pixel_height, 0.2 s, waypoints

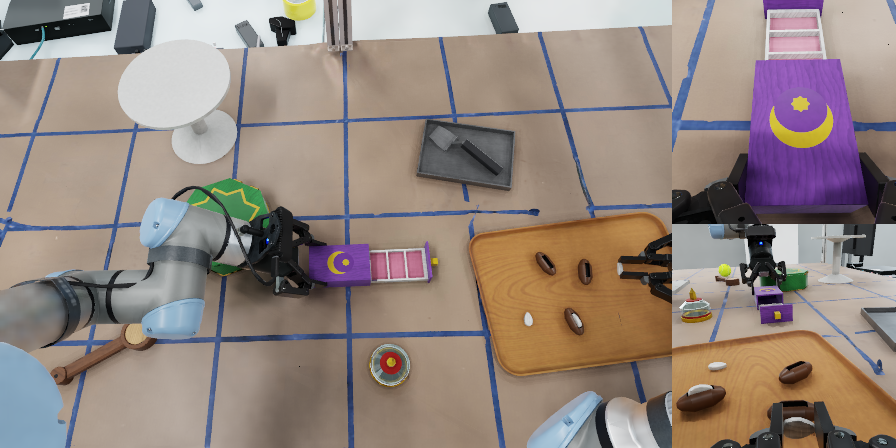R 470 745 237, -96 25 14, 15 0 99, 23. L -68 767 258, 71 71 2, 2 0 -100, 71. Camera 796, -5 91 41, 100 5 0

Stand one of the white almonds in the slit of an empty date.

R605266048500499499499 L322265029500500500480
